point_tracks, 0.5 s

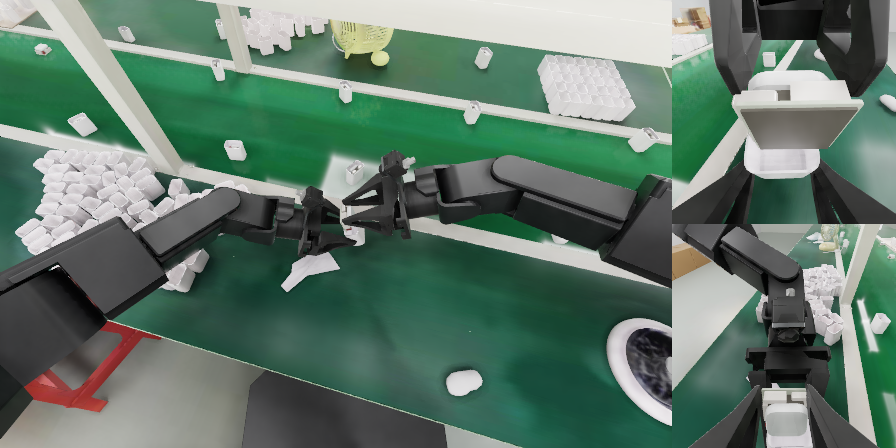R 22 -21 487, -94 16 30, 1 -87 49, 34. L 26 14 559, 97 14 22, -2 87 -48, 42. Base. Camera 593, 0 -50 -87
0: (425.7, 197.7, 0.450)
1: (350.0, 225.6, 0.473)
2: (349.6, 197.4, 0.500)
10: (285.4, 222.5, 0.533)
11: (349.9, 246.5, 0.544)
12: (349.7, 217.0, 0.574)
base: (0.000, 0.000, 0.000)

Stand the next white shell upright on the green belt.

0: (422.5, 198.8, 0.455)
1: (347.7, 223.6, 0.481)
2: (347.6, 201.0, 0.503)
10: (285.2, 225.0, 0.535)
11: (349.4, 245.7, 0.549)
12: (349.2, 222.3, 0.573)
base: (0.000, 0.000, -0.001)
